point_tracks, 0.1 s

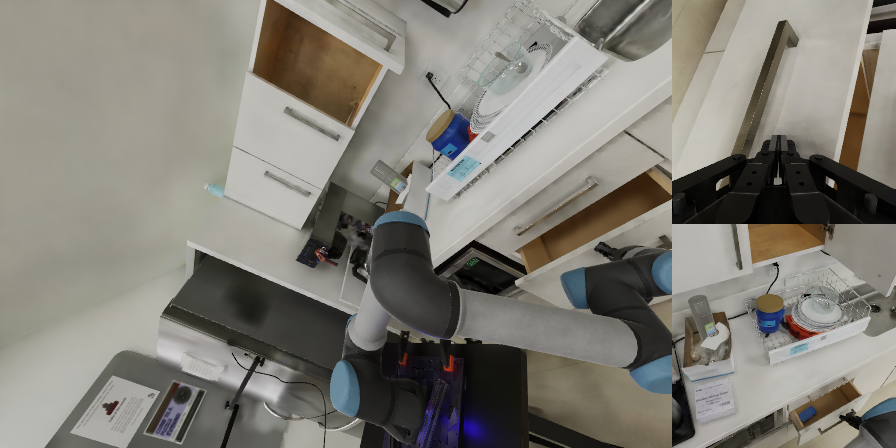R 720 85 696, 49 0 87, -74 -52 42, 1. Camera 551, -89 -43 -16
0: (637.6, 262.6, 0.591)
1: (619.7, 259.3, 0.691)
2: (610.0, 254.6, 0.700)

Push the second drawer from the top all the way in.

0: (630.3, 253.2, 0.611)
1: (613.5, 251.2, 0.711)
2: (604.7, 247.0, 0.720)
